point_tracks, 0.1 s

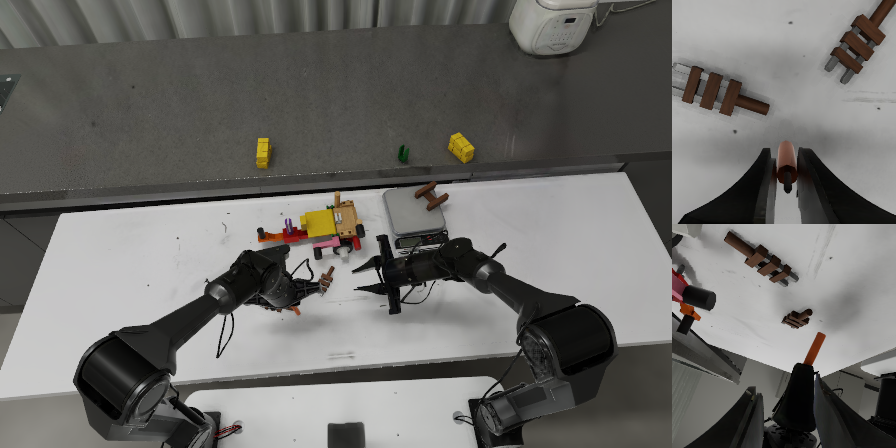R 48 119 871, -82 24 52, 16 97 -19, 28. L -97 171 893, 16 40 90, 98 -18 -9, 11. Camera 933, -2 -53 -85
0: (410.3, 269.9, 0.808)
1: (356.8, 268.9, 0.875)
2: (360.5, 291.3, 0.866)
10: (275.6, 288.0, 0.785)
11: (298.3, 301.3, 0.892)
12: (284.6, 303.5, 0.894)

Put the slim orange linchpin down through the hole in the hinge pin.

0: (410.3, 269.9, 0.808)
1: (356.7, 268.7, 0.875)
2: (360.6, 291.4, 0.866)
10: (274.0, 283.8, 0.779)
11: (298.9, 299.2, 0.882)
12: (290.4, 302.7, 0.884)
